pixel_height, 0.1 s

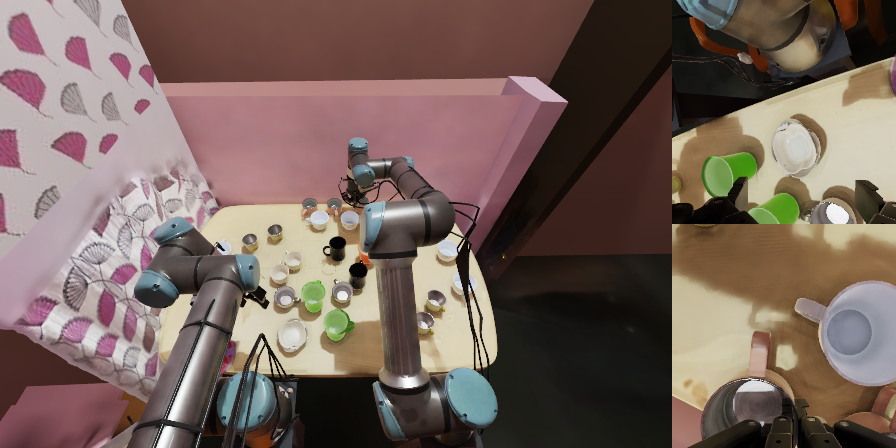R 77 883 915, -1 100 0, -90 0 -43, 5. L -232 735 356, 43 89 -14, -85 45 27, 87. Camera 932, -1 74 67, 100 1 0

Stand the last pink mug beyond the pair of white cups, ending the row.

R355206039500500500495 L256305197500500500499
